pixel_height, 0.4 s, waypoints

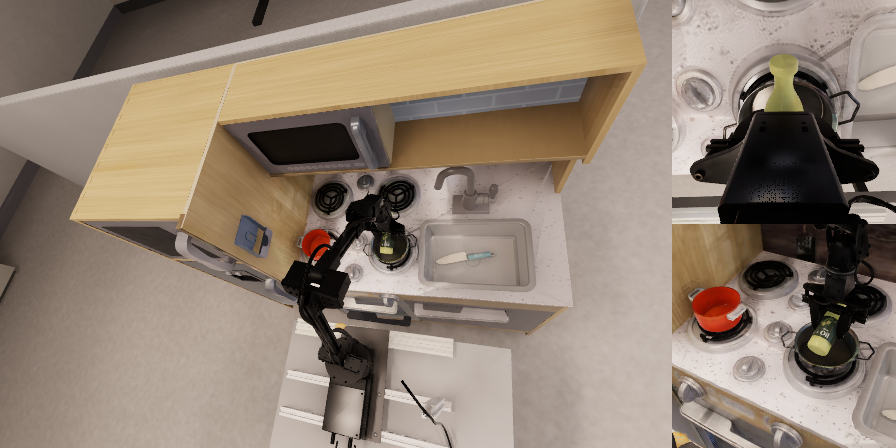R -142 802 335, -3 99 -10, 97 1 -23, 31. Camera 940, -30 86 42, 94 33 0

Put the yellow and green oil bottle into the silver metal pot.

R390238121501501500488
